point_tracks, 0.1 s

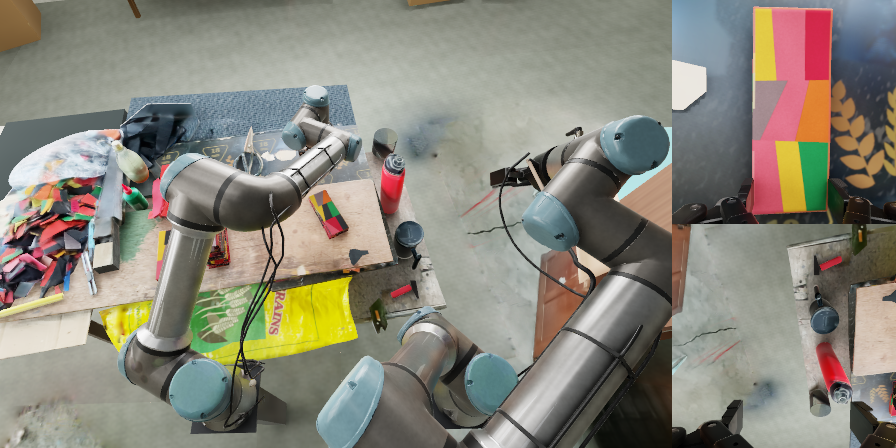R 383 -87 769, -1 5 100, -100 0 -1, 87. L -60 -214 1304, 0 51 86, 98 -15 9, 63. Camera 1046, 0 -50 -86
0: (548.7, 172.7, 0.649)
1: (539.9, 183.5, 0.770)
2: (489.9, 183.3, 0.769)
10: (318.3, 141.7, 1.201)
11: (330.9, 163.5, 1.308)
12: (308.2, 166.5, 1.300)

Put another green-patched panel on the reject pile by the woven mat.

0: (548.7, 172.7, 0.649)
1: (539.9, 183.5, 0.770)
2: (489.9, 183.2, 0.769)
10: (318.3, 142.8, 1.208)
11: (326.2, 165.0, 1.314)
12: (312.8, 166.7, 1.309)
